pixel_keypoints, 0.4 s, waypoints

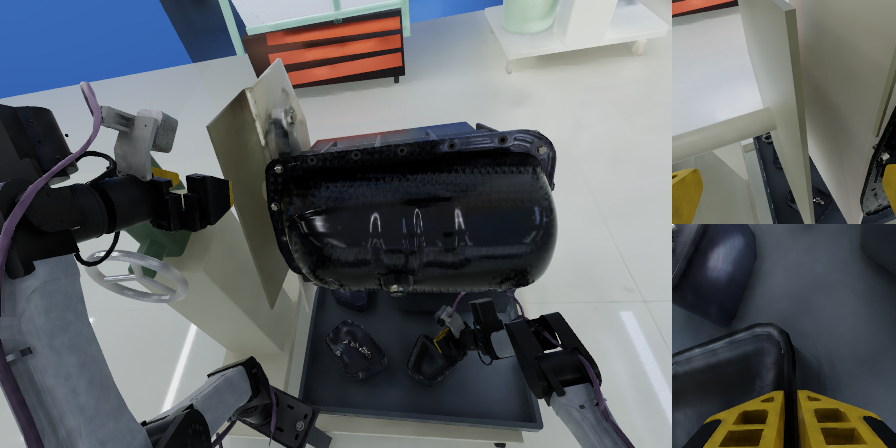R 297 339 1002, -60 28 75, 61 -44 66, 7. L -192 -55 476, 44 -30 85, 90 18 -40, 94. Camera 1122, -20 -61 -76

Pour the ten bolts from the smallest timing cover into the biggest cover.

R640684499602693499604687494 L276473500
